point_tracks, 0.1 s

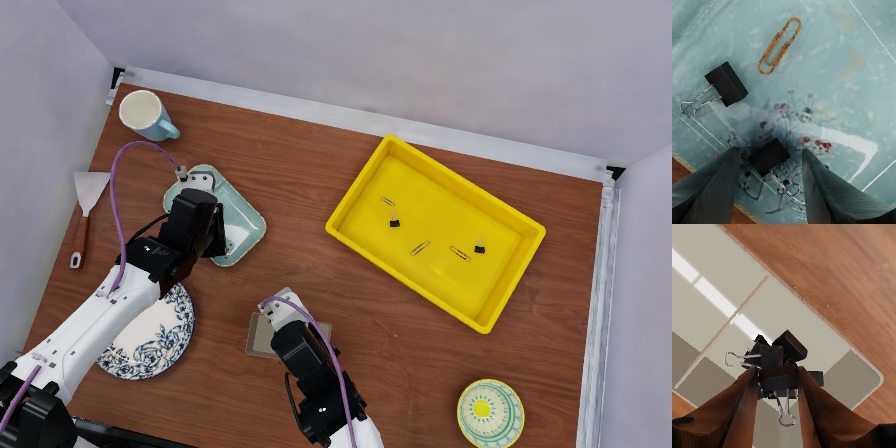R -53 221 802, -29 -23 93, 83 -55 12, 20. L -251 25 868, -1 -30 96, 100 -2 0, 33. Camera 882, 0 -21 -98
0: (324.2, 377.0, 0.691)
1: (298.9, 347.2, 0.800)
2: (316.7, 334.8, 0.805)
10: (195.6, 258.2, 0.753)
11: (226.8, 236.2, 0.868)
12: (200.7, 236.6, 0.868)

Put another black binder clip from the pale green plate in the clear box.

0: (324.3, 377.0, 0.691)
1: (303.4, 344.0, 0.801)
2: (312.2, 337.9, 0.804)
10: (195.7, 258.1, 0.754)
11: (226.9, 236.0, 0.868)
12: (200.6, 236.5, 0.868)
